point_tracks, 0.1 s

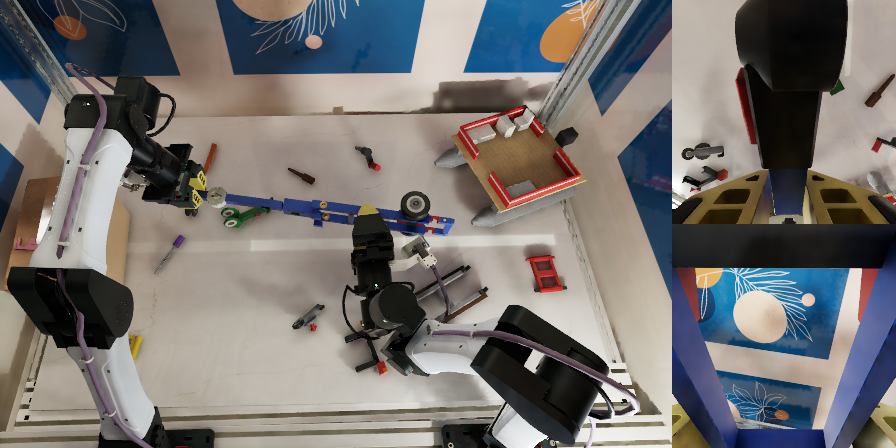R 53 -12 787, -9 -94 34, 5 34 94, 64. L -245 -54 817, 34 36 87, 17 -93 32, 14. Camera 905, 0 -48 -88
0: (375.4, 285.8, 0.746)
1: (367.0, 208.2, 0.747)
2: (366.6, 225.3, 0.826)
10: (152.3, 161.6, 0.712)
11: (200.9, 185.4, 0.822)
12: (195.8, 202.7, 0.811)

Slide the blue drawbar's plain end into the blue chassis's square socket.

0: (375.4, 285.8, 0.746)
1: (366.8, 212.8, 0.767)
2: (366.7, 221.5, 0.807)
10: (152.3, 161.2, 0.709)
11: (199.9, 189.0, 0.817)
12: (196.9, 199.2, 0.810)
